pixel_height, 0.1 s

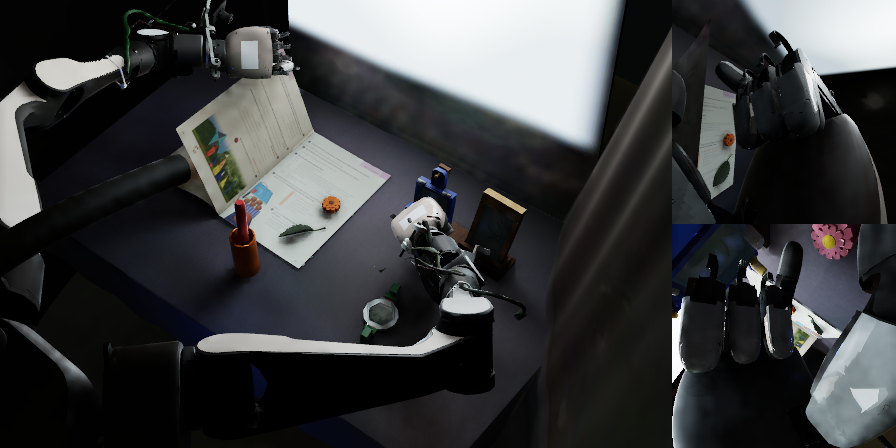R 171 1088 773, -8 100 5, 25 7 -97, 47, tips 21 105 76, 23 34 83, 9 71 10, 26 66 -2, 39 65 -17. L -124 938 1138, 33 91 26, 94 -30 -14, 27, tips 37 -90 76, 35 -33 80, 25 -66 19, 40 -65 2, 52 -63 -12. Camera 1119, 0 79 62, 100 0 0

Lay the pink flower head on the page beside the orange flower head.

R428262024500500500507t500500500i500501500l500500500 L272065181500500500498t500499500i500501500
